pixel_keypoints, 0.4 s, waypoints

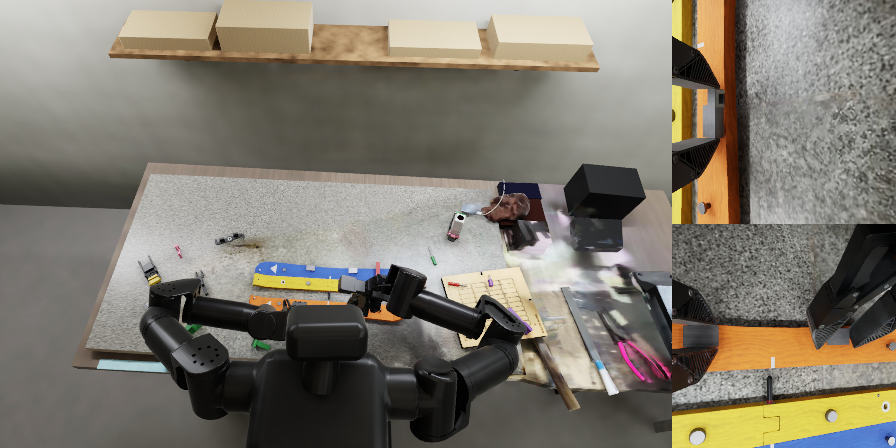R 47 290 1361, -42 46 78, 7 -84 53, 20. L -100 283 1366, 3 3 100, -100 -6 3, 46. Camera 1344, 0 -53 -85

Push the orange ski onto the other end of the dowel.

R531611504514632507514623499 L466635503468625502474624503
